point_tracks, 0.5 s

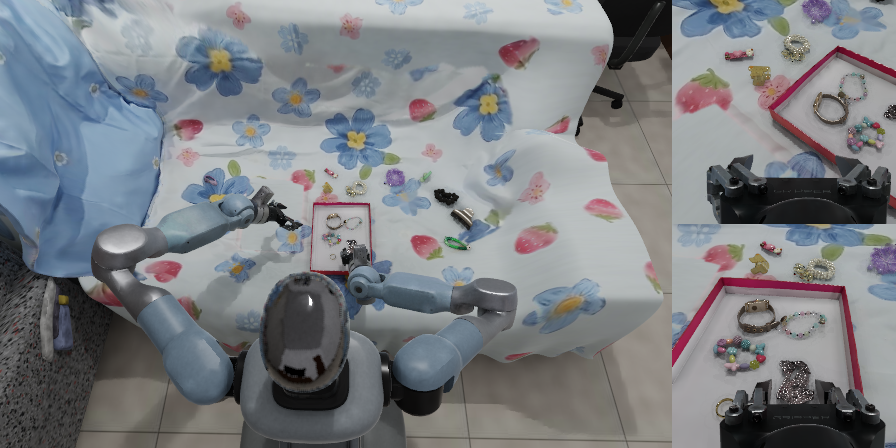R 58 86 1475, -8 -28 96, 99 -10 6, 48. L -148 -27 1457, 47 4 88, 65 66 -38, 90. Camera 1365, 0 -49 -87
0: (356.6, 260.5, 1.360)
1: (342.7, 249.2, 1.473)
2: (361.7, 247.3, 1.477)
10: (273.4, 214.1, 1.351)
11: (303.6, 226.6, 1.436)
12: (284.7, 206.2, 1.477)

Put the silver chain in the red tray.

0: (380.9, 259.5, 1.293)
1: (360.8, 248.2, 1.406)
2: (388.3, 245.4, 1.411)
10: (273.4, 214.1, 1.351)
11: (303.7, 226.7, 1.436)
12: (284.6, 206.1, 1.478)
